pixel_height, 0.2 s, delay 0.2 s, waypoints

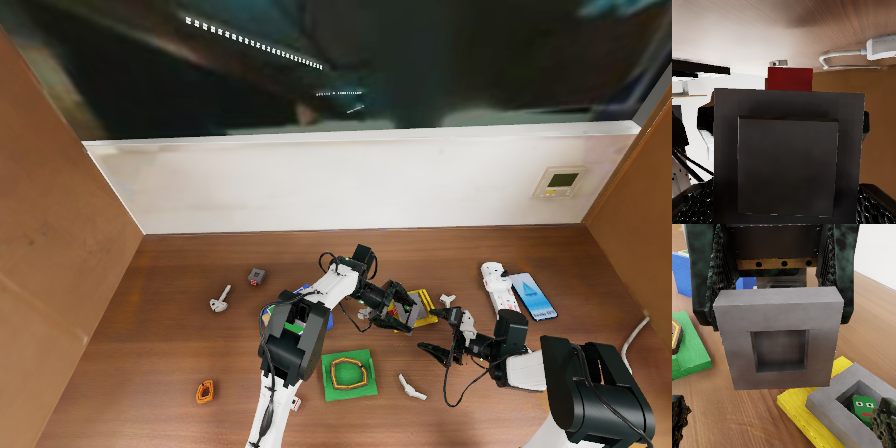R 215 783 373, -87 20 45, 44 -9 89, 87. L 163 755 394, 87 34 -36, 41 -10 91, 60. Camera 882, -2 72 69, 100 3 0

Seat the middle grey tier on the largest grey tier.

R429329099500497501501 L410317127500500500488
